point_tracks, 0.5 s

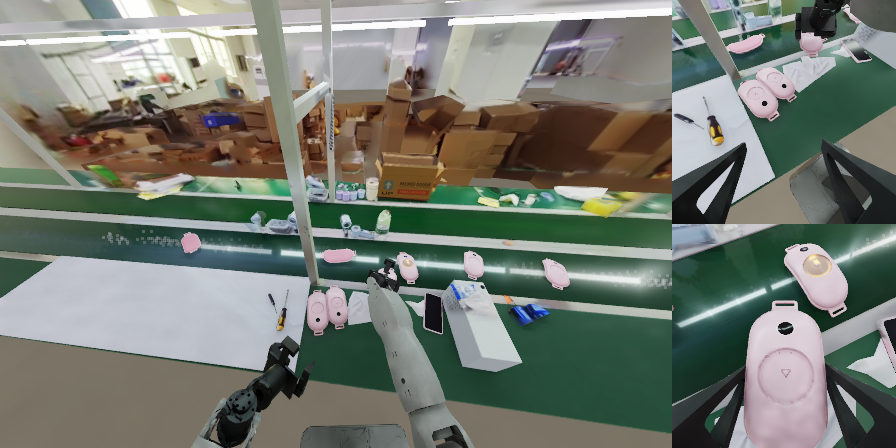R 218 264 852, 33 25 91, 85 34 -40, 88. L -109 400 574, 45 3 89, 83 36 -42, 89. Base. Camera 837, -2 -74 -67
0: (381.0, 283.2, 0.743)
1: (372.9, 276.8, 0.874)
2: (395.7, 287.8, 0.831)
10: (270.6, 383.7, 0.467)
11: (314.4, 367.1, 0.551)
12: (287.5, 343.7, 0.597)
base: (0.000, 0.000, 0.000)

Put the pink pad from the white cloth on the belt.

0: (381.0, 283.2, 0.743)
1: (374.8, 277.7, 0.870)
2: (393.7, 286.8, 0.834)
10: (270.8, 383.8, 0.467)
11: (314.5, 367.1, 0.551)
12: (287.5, 343.7, 0.597)
base: (0.023, -0.012, 0.015)
